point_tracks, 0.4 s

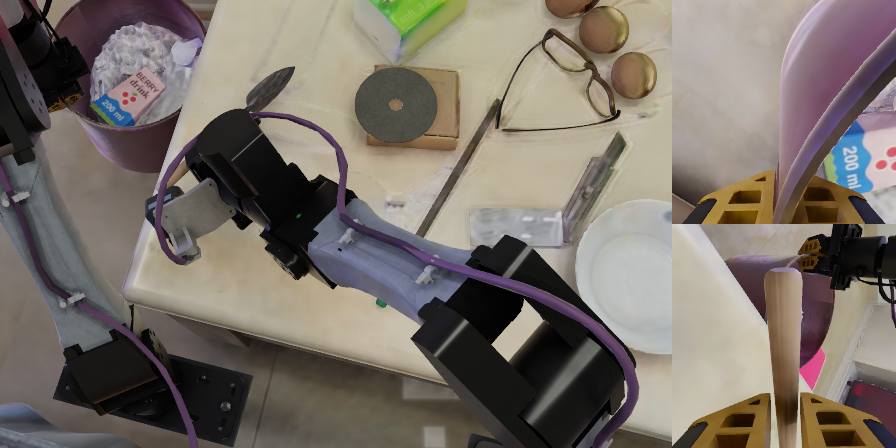R -149 -76 835, -58 -34 75, -41 -67 -62, 10. L -379 -175 1034, -3 29 96, 86 -49 17, 3. Camera 1311, -1 -28 -96
0: (256.7, 188.5, 0.745)
1: (210.9, 166.3, 0.844)
2: (196.8, 146.7, 0.826)
10: (32.8, 54.8, 0.919)
11: (71.6, 94.5, 1.036)
12: (56.2, 102.1, 1.032)

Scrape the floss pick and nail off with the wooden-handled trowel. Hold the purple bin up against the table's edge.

0: (274.2, 219.2, 0.697)
1: (249.8, 192.5, 0.808)
2: (240.3, 177.9, 0.799)
10: (28.3, 58.6, 0.925)
11: (68.2, 99.2, 1.041)
12: (55.1, 105.7, 1.038)
